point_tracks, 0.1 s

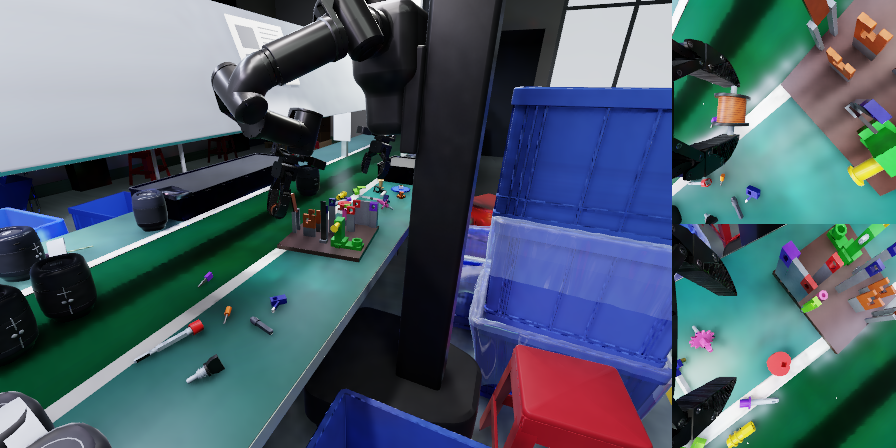R 149 -192 1451, -27 94 22, -49 -33 80, 105. L -191 -38 1076, -24 96 14, 48 25 -84, 68. Camera 533, 0 -92 -38
0: (379.3, 150.9, 1.424)
1: (379.8, 182.2, 1.400)
2: (362.8, 175.6, 1.501)
10: (283.7, 174.5, 1.059)
11: (280.1, 215.0, 1.039)
12: (270.9, 208.9, 1.113)

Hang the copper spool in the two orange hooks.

0: (379.3, 150.9, 1.424)
1: (379.8, 182.1, 1.400)
2: (362.7, 175.5, 1.501)
10: (285.3, 171.0, 1.059)
11: (279.2, 210.0, 1.059)
12: (275.1, 206.7, 1.100)
